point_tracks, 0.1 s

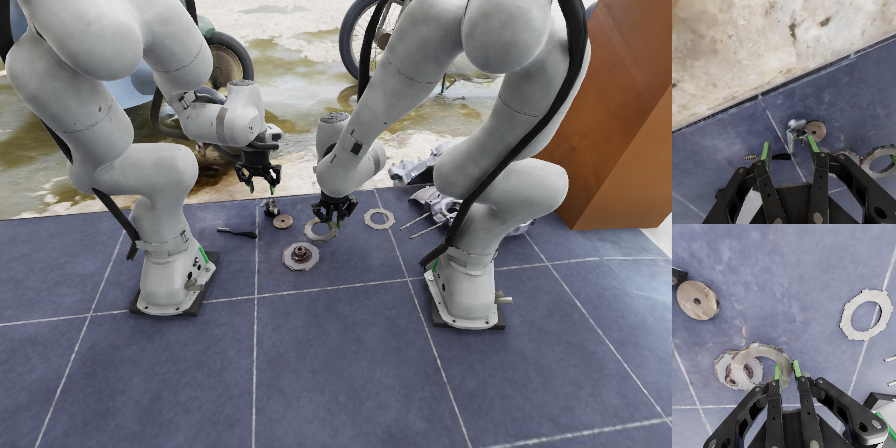R -4 2 1042, 0 72 69, 96 -19 20, 23. L -234 -106 1115, 1 73 69, 99 8 -9, 62. Camera 788, 0 -72 -69
0: (334.5, 193.1, 0.959)
1: (327.6, 226.1, 1.037)
2: (341.4, 223.3, 1.046)
10: (256.3, 158.6, 1.033)
11: (275.0, 191.8, 1.112)
12: (250.0, 189.9, 1.119)

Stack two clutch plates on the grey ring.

0: (319.2, 202.3, 0.934)
1: (317.2, 234.6, 1.015)
2: (323.9, 233.4, 1.018)
10: (256.3, 158.5, 1.033)
11: (275.0, 191.7, 1.112)
12: (249.9, 189.9, 1.119)
